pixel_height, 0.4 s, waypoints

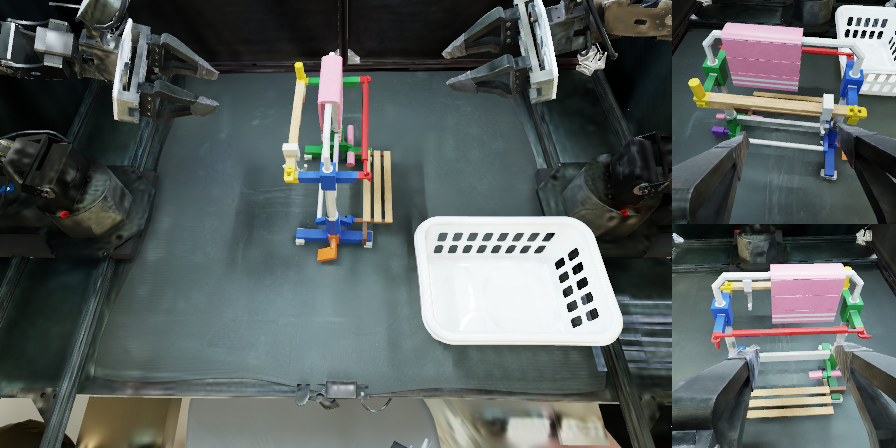R 146 357 436, -94 32 7, 6 -3 100, 48. L -180 381 431, 92 36 12, 14 -4 -99, 59. Camera 674, -2 87 50, 100 2 0

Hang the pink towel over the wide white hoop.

R450075301498502499501 L210089293500500500501
